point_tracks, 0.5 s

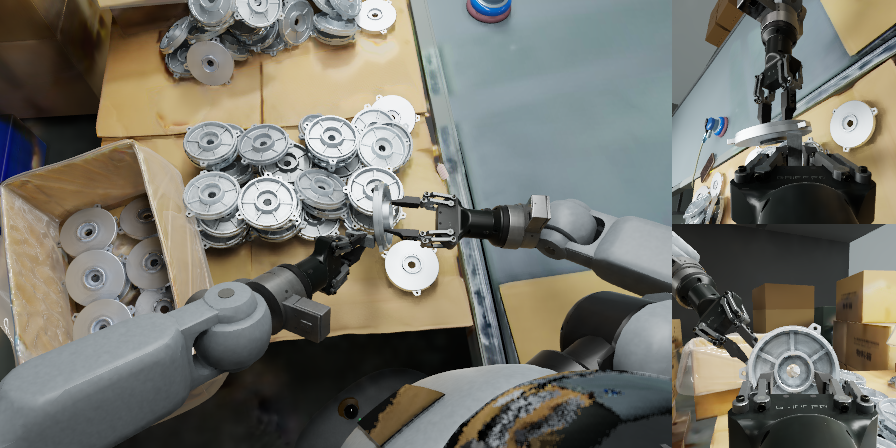R 92 -13 811, -99 -9 5, 10 -92 39, 49. L 44 30 782, 58 -32 75, -3 91 41, 18. Camera 983, 0 -38 -92
0: (460.9, 222.7, 0.805)
1: (388.9, 235.1, 0.797)
2: (391.2, 198.3, 0.824)
10: (318.4, 270.3, 0.692)
11: (362.2, 252.3, 0.790)
12: (363.6, 231.4, 0.774)

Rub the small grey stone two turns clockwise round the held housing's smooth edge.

0: (460.9, 222.3, 0.804)
1: (389.6, 222.8, 0.805)
2: (390.4, 209.4, 0.815)
10: (330.8, 273.3, 0.746)
11: (370.8, 252.1, 0.841)
12: (371.5, 242.0, 0.833)
